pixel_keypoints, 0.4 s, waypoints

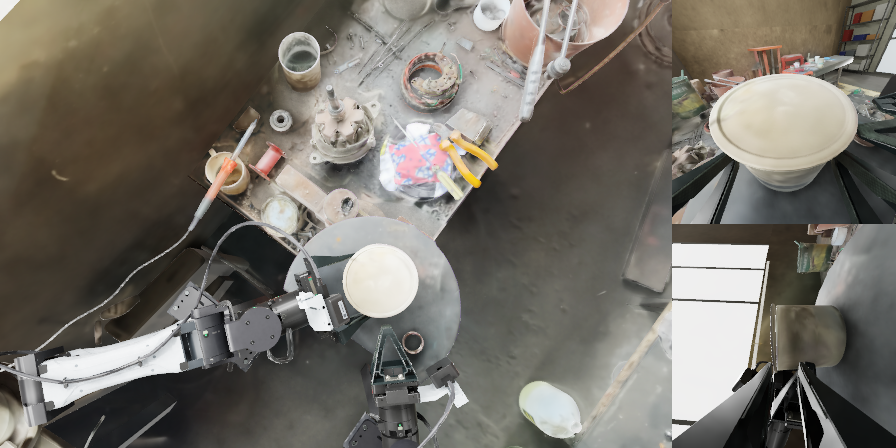R 80 171 690, -11 -99 5, 4 5 100, 29. L 35 98 722, 92 -32 24, 34 94 -1, 94. Camera 982, 0 -10 -99

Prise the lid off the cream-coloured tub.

R561785493554673485551661493 L452632499533639498512547499
